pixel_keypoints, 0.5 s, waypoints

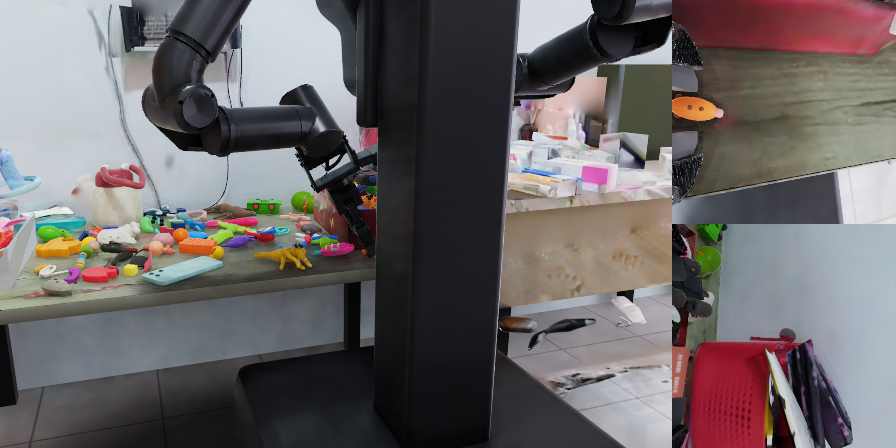R 226 -257 1438, -43 5 90, 90 -10 43, 82. L 69 49 1307, 40 80 45, 25 38 -89, 31. Camera 405, 0 -97 -26

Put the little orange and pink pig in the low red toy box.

L511471503536546506530533501
